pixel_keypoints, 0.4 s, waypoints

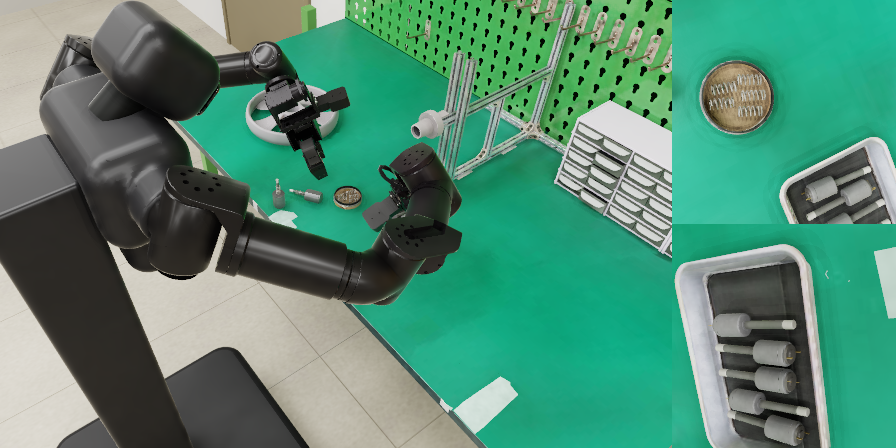R 215 -30 1341, 25 31 92, -52 -76 39, 60. L -40 -147 1437, 37 60 71, 21 69 -70, 59. Camera 1059, 0 -71 -71

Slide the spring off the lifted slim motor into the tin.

R586453500599498501581464499 L465362499486426501482400497
